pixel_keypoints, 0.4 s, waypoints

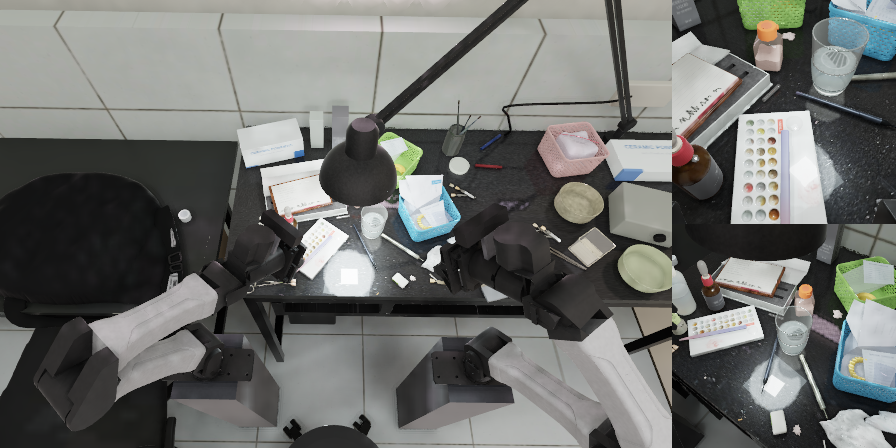R 218 78 774, -47 -28 84, 83 -48 30, 50. L -98 81 937, 53 -26 81, 76 57 -32, 39. Camera 929, 1 -51 -86

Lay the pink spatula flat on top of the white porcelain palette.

done
